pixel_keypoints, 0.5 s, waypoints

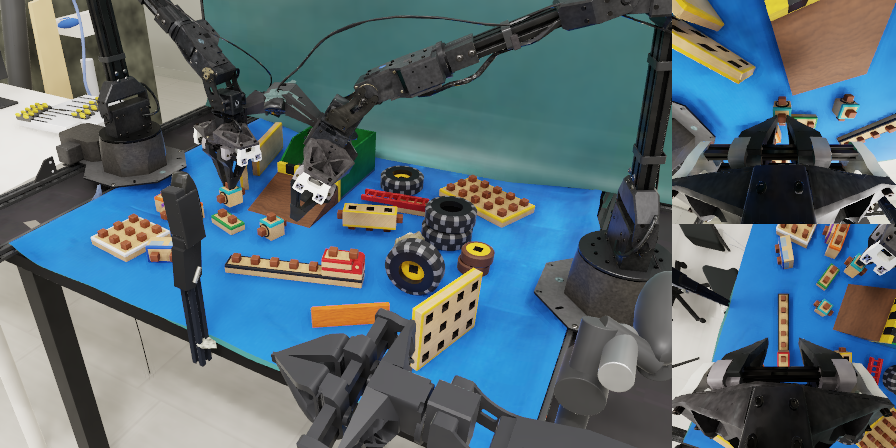R -53 -31 865, -49 70 52, 19 -50 84, 47. L -199 -80 1089, 1 86 50, 69 36 -63, 13. Camera 546, 0 -86 -51

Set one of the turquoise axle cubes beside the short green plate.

R504377500459487498470453502 L388356505397448510391442502
